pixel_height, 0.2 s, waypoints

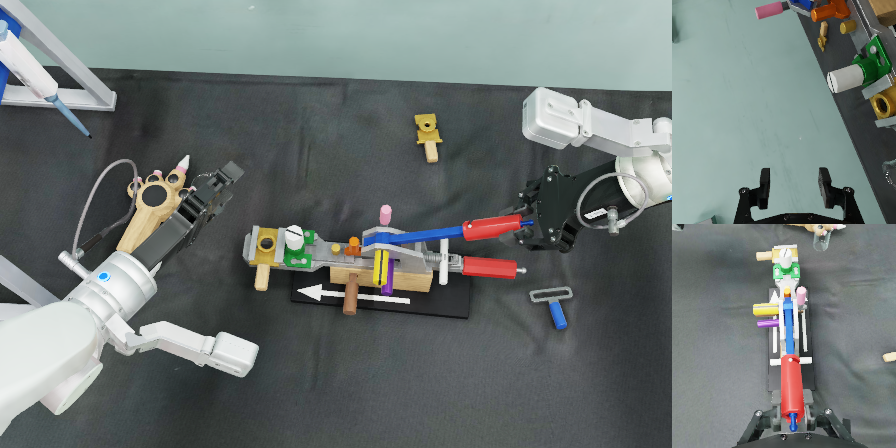R 187 783 390, -66 75 3, 10 5 99, 20. L -121 783 434, 56 20 81, -33 94 -1, 46. Camera 955, 0 89 45, 100 0 0

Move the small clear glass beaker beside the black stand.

R515225173501500500495 L217193166488493489501
